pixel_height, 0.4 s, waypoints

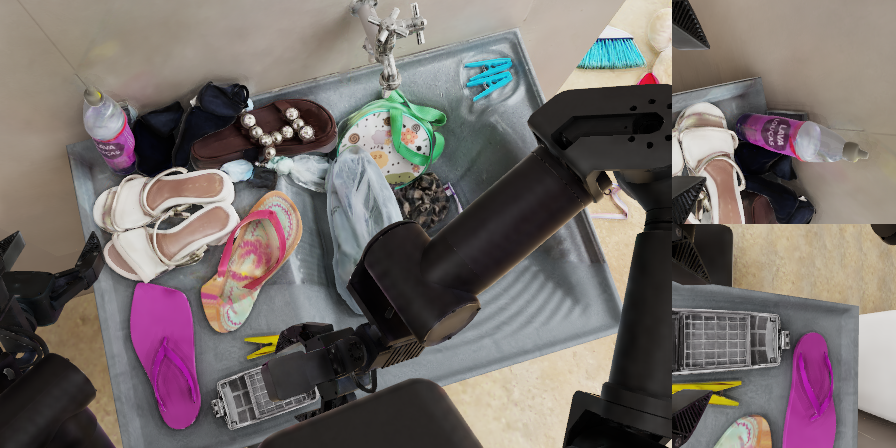R -67 913 10, -50 85 -17, -32 0 95, 90. L -403 861 226, 1 58 82, 100 -1 -1, 103. Camera 1010, 0 96 27, 100 0 0

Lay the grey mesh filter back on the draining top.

R294378125502500501501
